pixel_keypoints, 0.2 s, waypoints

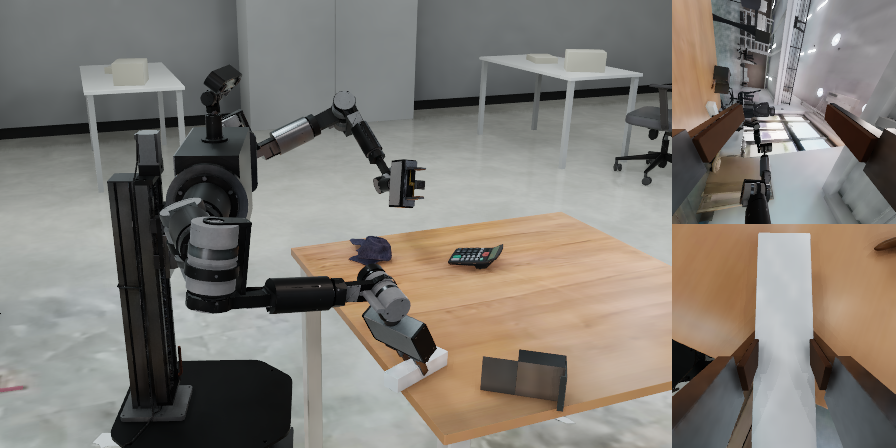R 174 307 1570, 36 70 62, 69 25 -68, 34. L 241 -116 2062, 34 3 -94, 7 -100 -1, 74. Base. Head -14 36. Camera 851, 0 -94 -34

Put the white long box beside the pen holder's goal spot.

R563661500572705499588717501 L566441500 B500500500 E500500
